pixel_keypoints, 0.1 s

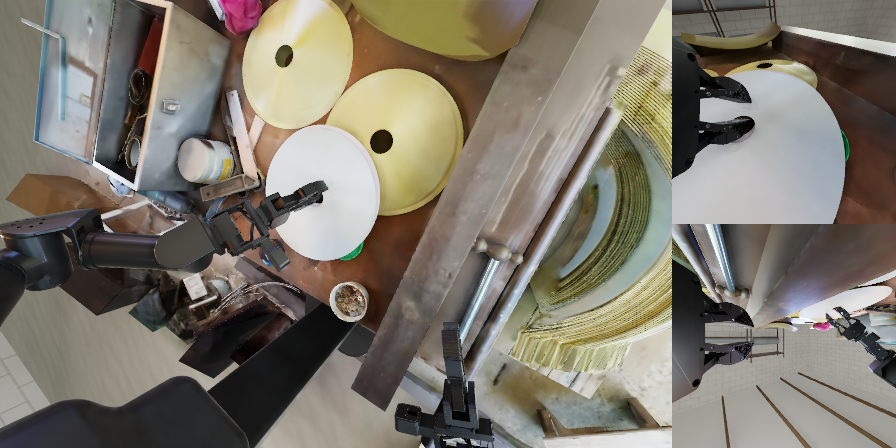R 209 198 534, -15 -99 -4, -40 9 -91, 27. L -41 -86 739, 79 -44 42, -29 33 90, 30. Camera 707, -40 10 -91

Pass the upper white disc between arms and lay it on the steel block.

R622756500614652505613671495 L446477502485456506491441497
